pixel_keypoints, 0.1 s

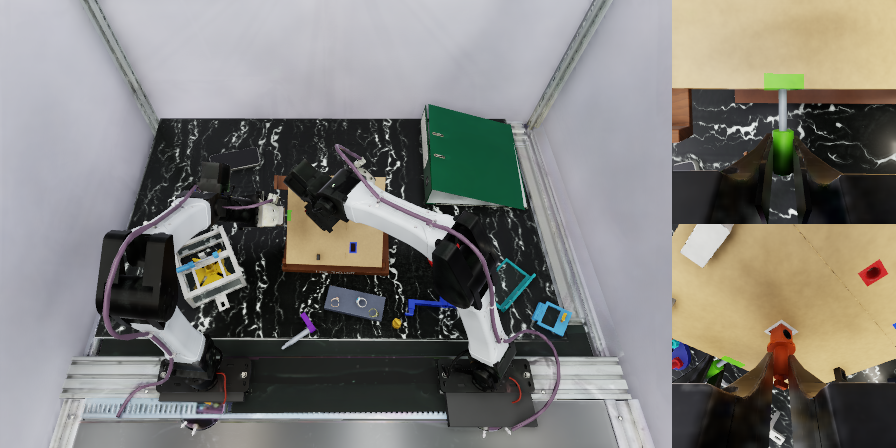R -36 -20 976, 2 -5 100, 71 71 2, 11. L -161 -24 1028, 73 6 68, -3 100 -6, 15. Camera 968, -1 -51 -86

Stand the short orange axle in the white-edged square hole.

R482493503481487503488496502 L393479499436491500437479499
